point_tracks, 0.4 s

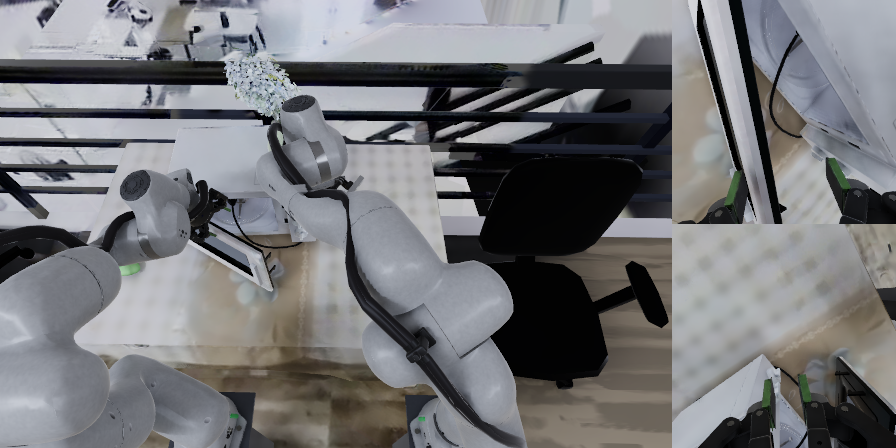R -39 -37 1068, 10 58 81, -45 75 -49, 26. L -322 -6 1120, 21 21 95, 48 -87 8, 75. Camera 1201, 0 -55 -84
0: (314.7, 179.3, 0.971)
1: (325.2, 203.5, 1.079)
2: (317.1, 216.3, 1.056)
10: (196.5, 211.7, 1.005)
11: (228.6, 207.0, 1.123)
12: (211.4, 236.7, 1.116)

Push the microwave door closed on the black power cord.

0: (314.6, 179.3, 0.971)
1: (325.1, 203.6, 1.079)
2: (317.0, 216.3, 1.056)
10: (209.4, 202.5, 1.026)
11: (233.6, 192.9, 1.147)
12: (224.3, 224.7, 1.142)
